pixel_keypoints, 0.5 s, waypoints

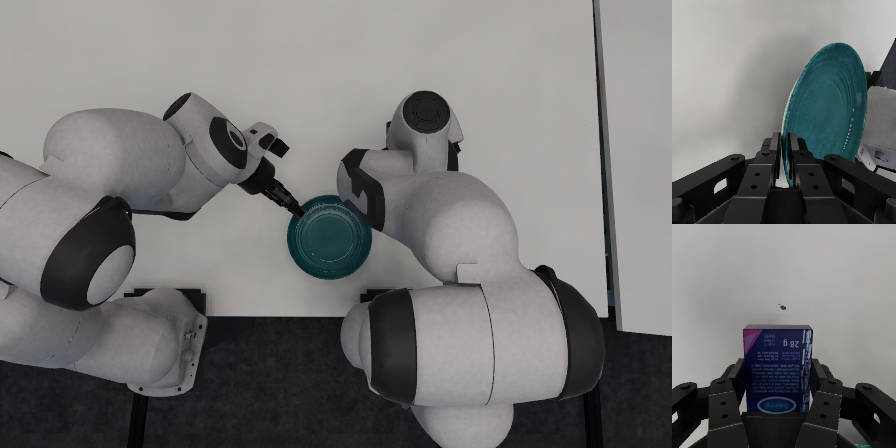R 131 -125 1127, 0 12 99, 35 93 -11, 48. L -84 -31 1148, 57 52 64, 53 36 -77, 6. Camera 1206, 0 -11 -99

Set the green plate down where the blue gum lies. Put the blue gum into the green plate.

R575388496564401494572417498 L453397508496434513490433508
